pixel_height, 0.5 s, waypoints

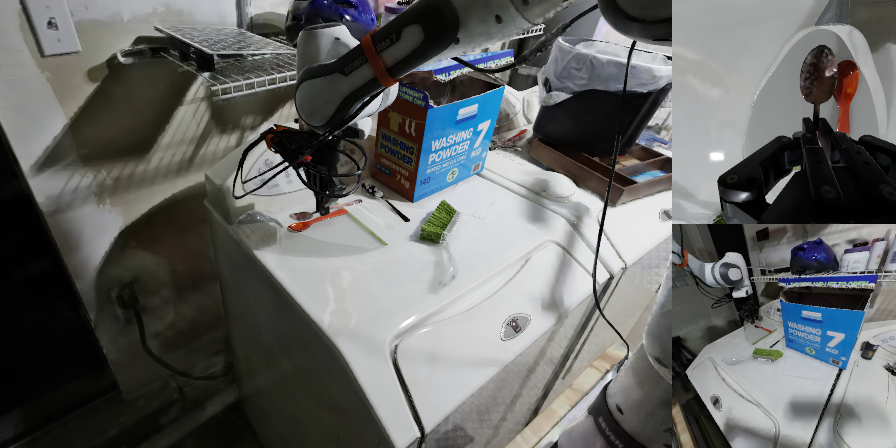R -14 462 716, 0 100 -1, -53 1 85, 8. Camera 539, 2 57 82, 100 -3 0

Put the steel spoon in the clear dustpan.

R322207070500500500493
